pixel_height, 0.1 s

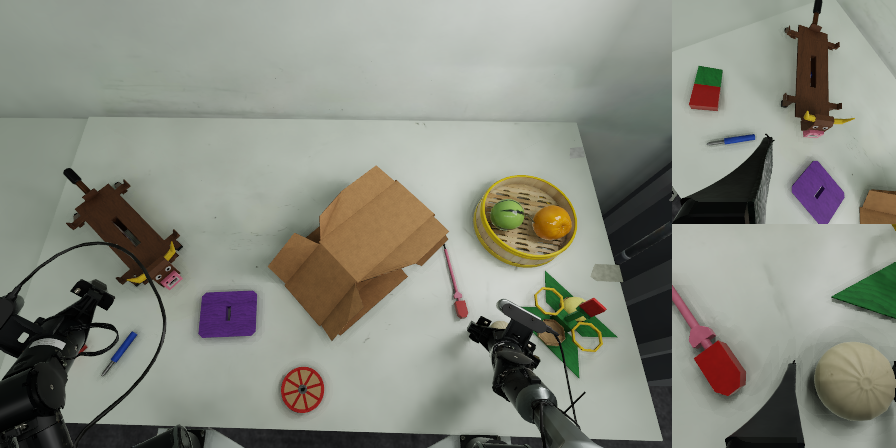R 340 923 171, 26 84 47, 86 2 -50, 68. L -415 644 152, -31 74 60, 62 -33 71, 100. Camera 943, -1 91 43, 100 2 0

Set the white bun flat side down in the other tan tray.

R500334017498503499501 L077313300
